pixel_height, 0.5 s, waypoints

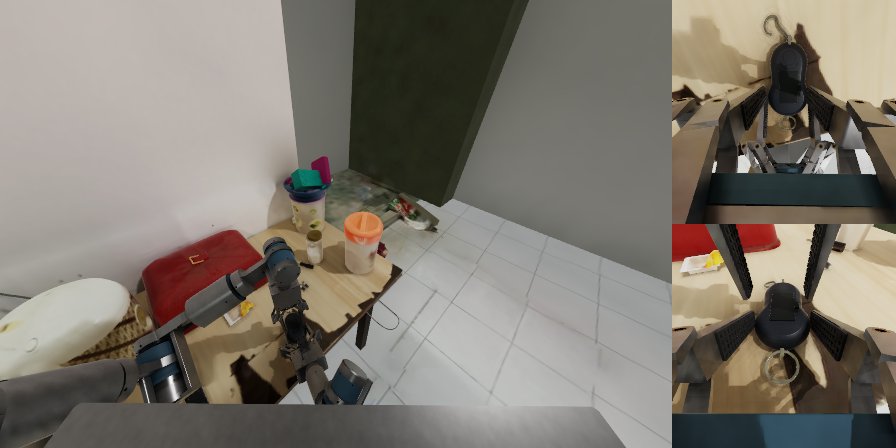R -135 758 367, -36 58 73, 90 1 44, 69. L -145 719 375, 0 100 0, 90 0 44, 53. Base. Camera 777, 0 61 79, 100 0 0

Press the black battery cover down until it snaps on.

R296332019500500500459 L292320079500500500540
